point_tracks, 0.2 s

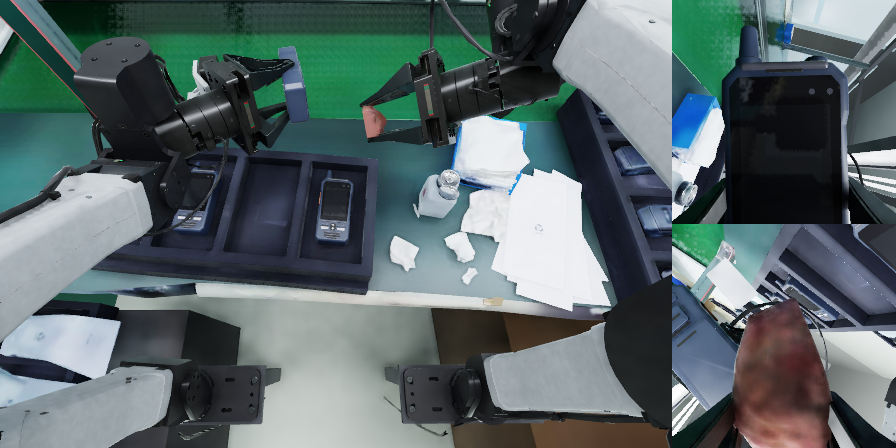R 51 -133 405, -87 12 48, 22 96 16, 42. L -66 -183 421, 77 -51 37, -4 -62 -78, 54. Camera 546, 1 -40 -92
0: (476.4, 90.0, 0.347)
1: (370.5, 95.5, 0.400)
2: (380.2, 144.4, 0.410)
10: (203.3, 122.9, 0.376)
11: (281.8, 58.8, 0.392)
12: (290.9, 112.4, 0.450)

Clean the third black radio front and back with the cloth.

0: (485.3, 77.9, 0.346)
1: (382.1, 109.5, 0.403)
2: (387.9, 123.7, 0.412)
10: (194.2, 124.2, 0.366)
11: (281.3, 90.5, 0.415)
12: (279.9, 112.8, 0.441)
